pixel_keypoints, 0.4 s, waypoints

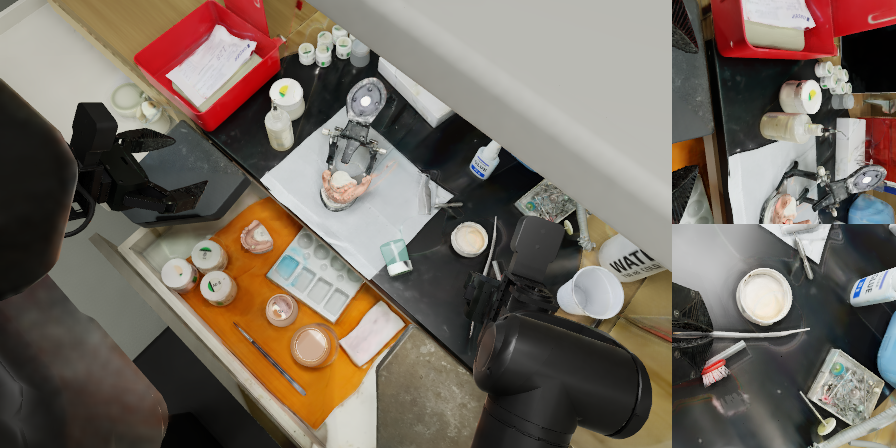R 239 93 759, 16 -10 98, 94 32 -12, 5. L -226 -104 783, 63 -27 73, 63 72 -28, 95. Camera 761, 0 -34 -94

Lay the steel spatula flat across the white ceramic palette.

R665617404644582420657589421
